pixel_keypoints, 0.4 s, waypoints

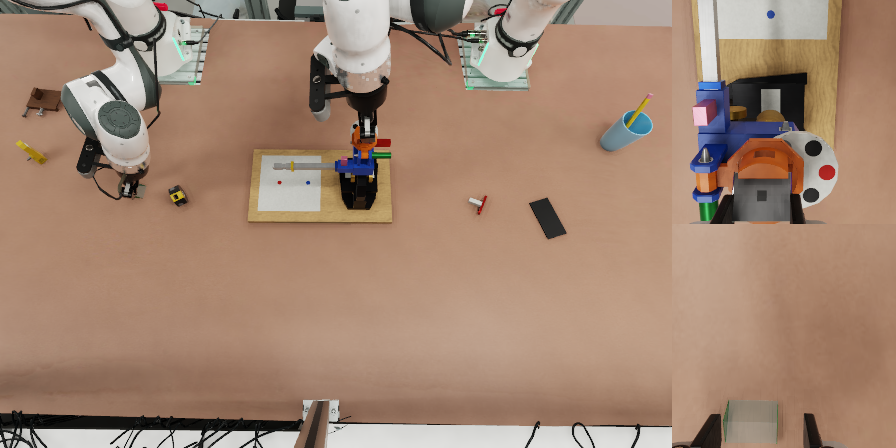R -543 -112 981, -41 23 88, 9 -95 30, 54. L 70 -197 760, 13 30 95, 2 -95 30, 38. Camera 936, 0 -32 -95

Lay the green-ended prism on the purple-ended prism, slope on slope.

R298423517297467513305426516 L530311521533358510532371525
